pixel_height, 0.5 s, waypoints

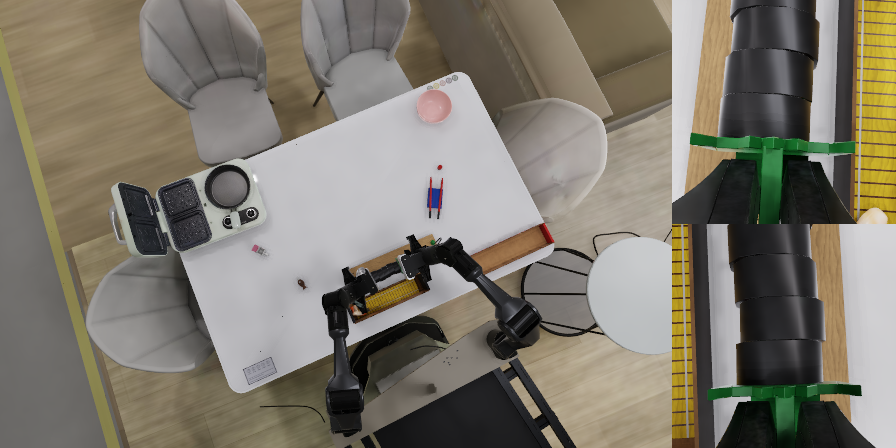R 221 1363 67, -45 89 -12, -37 -7 92, 7. L 80 1368 1, 44 87 22, 41 2 -91, 7. Camera 1497, -1 99 15, 100 1 0

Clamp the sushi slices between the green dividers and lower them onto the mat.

R410281138493497501493 L371298134499501499493
